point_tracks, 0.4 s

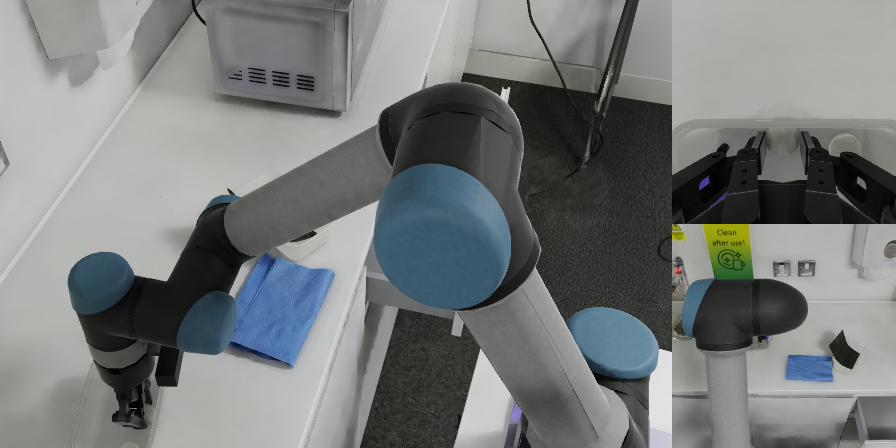R -280 264 1154, 0 69 72, -3 72 -69, 30. Camera 1041, 0 -69 -72
0: (125.6, 360.5, 1.067)
1: (144.4, 393.0, 1.171)
2: (137.7, 423.6, 1.137)

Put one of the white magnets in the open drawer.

0: (134.8, 298.0, 1.013)
1: (152.0, 346.9, 1.106)
2: (149.5, 359.1, 1.092)
